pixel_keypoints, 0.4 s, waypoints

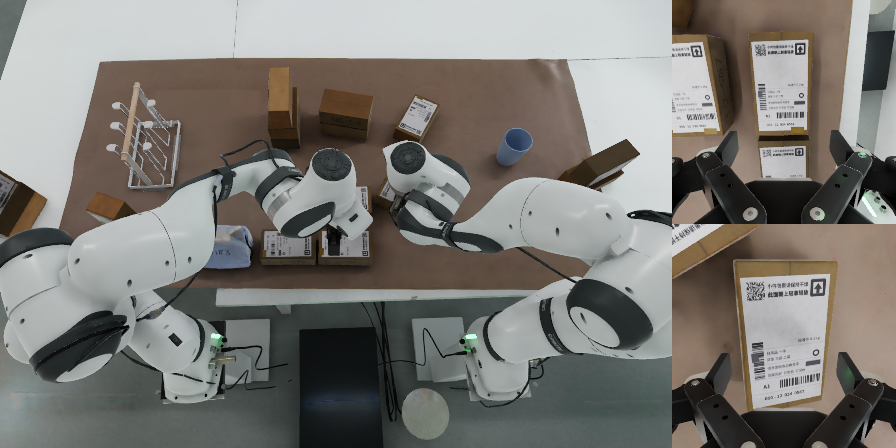R 194 -83 1173, 14 15 98, 46 -89 7, 88. L -3 22 1055, 0 37 93, -3 93 -37, 88. Camera 1135, -1 -37 -93

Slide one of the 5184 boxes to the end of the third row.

R568445523558485520576435521 L498485500498546499499481501
